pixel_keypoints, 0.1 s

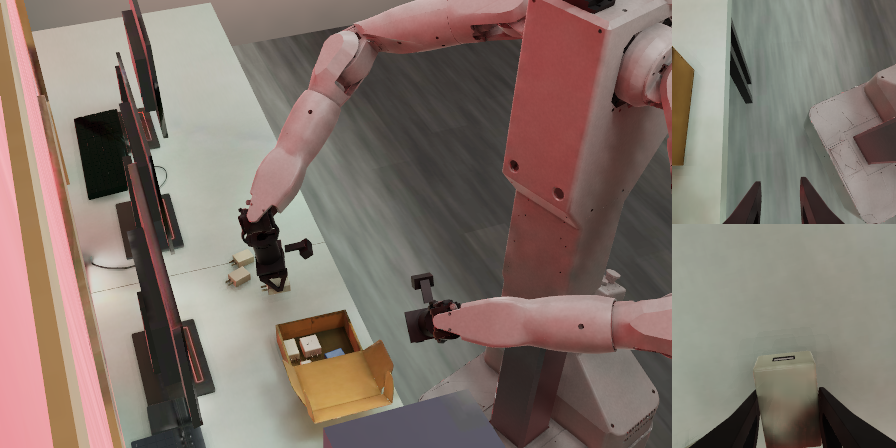R -141 142 2130, 19 72 66, 12 65 -75, 36. L 184 220 1920, -16 15 97, 97 -17 19, 23. Base. Head -44 60. Camera 1548, 0 -76 -65

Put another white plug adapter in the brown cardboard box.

R427521493440565491439586494 L598646500594647500573654500
